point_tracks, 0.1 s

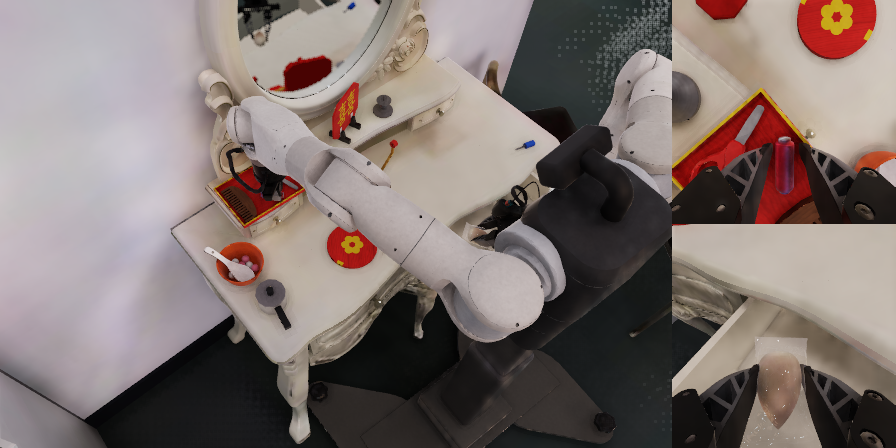R 365 30 1444, -62 23 75, 36 -77 53, 37. L -139 -75 1351, 10 52 85, -4 85 -52, 28. Camera 1357, 0 -52 -85
0: (520.0, 225.2, 1.353)
1: (476.9, 244.7, 1.429)
2: (481.9, 227.4, 1.459)
10: (267.3, 161.6, 1.250)
11: (276.5, 201.0, 1.339)
12: (278.4, 184.5, 1.364)

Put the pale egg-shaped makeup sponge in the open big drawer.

0: (520.8, 225.6, 1.361)
1: (480.1, 238.3, 1.449)
2: (481.9, 232.0, 1.459)
10: (267.4, 161.6, 1.250)
11: (276.6, 201.1, 1.339)
12: (278.5, 184.4, 1.364)
